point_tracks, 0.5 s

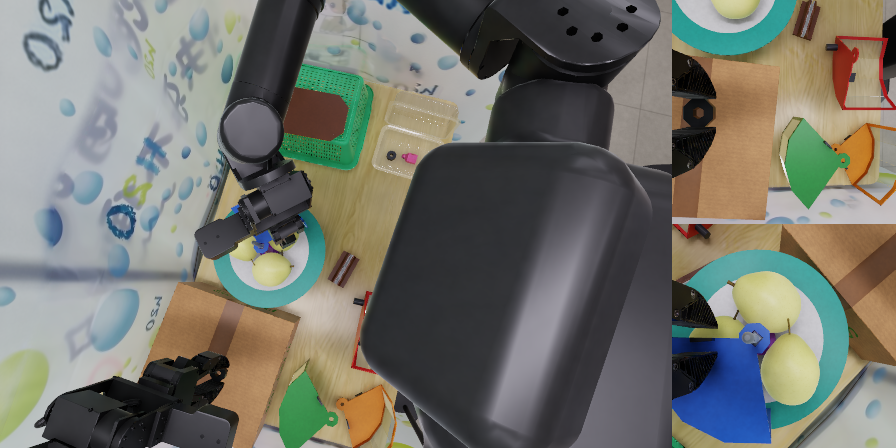R -114 18 720, -13 23 96, -50 -86 13, 21. L -205 258 605, 20 20 96, -23 96 -15, 25. Camera 973, 0 -16 -99
0: (278.9, 218.4, 0.604)
1: (285.0, 241.2, 0.718)
2: (275.5, 224.0, 0.723)
10: (171.2, 392.6, 0.490)
11: (213.1, 388.1, 0.601)
12: (220.5, 361.0, 0.608)

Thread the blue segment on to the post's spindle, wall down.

0: (276.5, 215.1, 0.573)
1: (283.5, 239.5, 0.686)
2: (273.4, 221.2, 0.692)
10: (171.3, 354.3, 0.494)
11: (215.9, 348.5, 0.608)
12: (219.1, 336.9, 0.611)
